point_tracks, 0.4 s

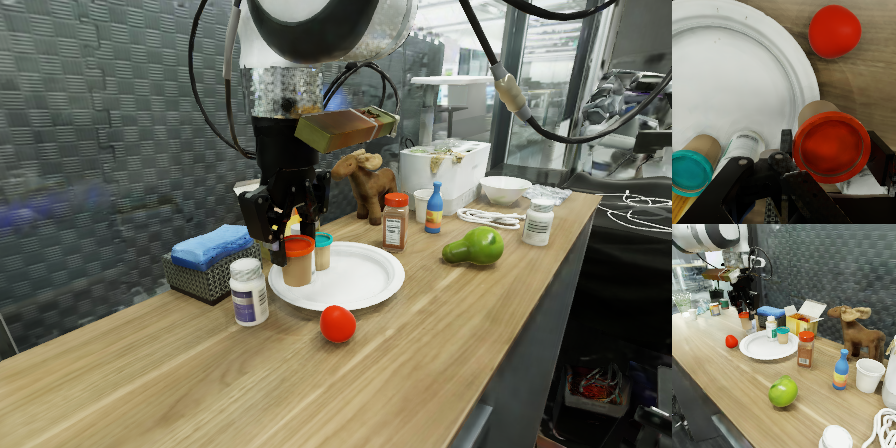R -55 34 451, 2 92 39, -57 33 -76, 50. Camera 298, -3 -93 -37
0: (287.6, 158.3, 0.404)
1: (310.8, 240.1, 0.478)
2: (275.1, 261.0, 0.424)

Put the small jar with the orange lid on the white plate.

0: (336.8, 157.3, 0.479)
1: (343.1, 233.0, 0.536)
2: (335.3, 240.5, 0.511)
